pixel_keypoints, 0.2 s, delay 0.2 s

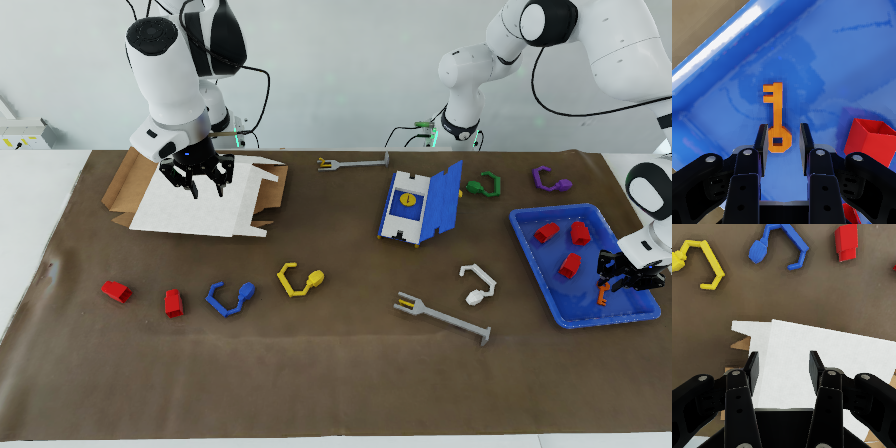R -267 -67 829, -3 58 81, -99 7 -9, 49. L 643 141 933, -3 56 83, -87 -43 26, 28. Camera 876, 2 -58 -82

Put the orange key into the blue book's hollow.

R358389500388451500357454500 L798564522755592519779608517
